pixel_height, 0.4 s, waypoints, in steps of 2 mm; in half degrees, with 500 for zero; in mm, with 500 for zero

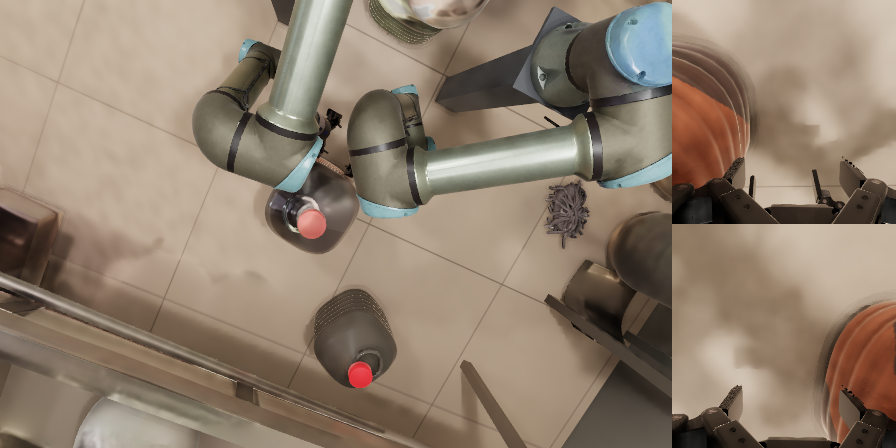R 123 1422 -85, -23 97 0, -46 -10 -88, 87. L 51 1357 -32, 37 90 -25, 50 4 87, 87. Camera 1531, 4 97 -22, 100 -5 0

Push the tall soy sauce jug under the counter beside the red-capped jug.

R352153041500499501501 L335139076499499501499
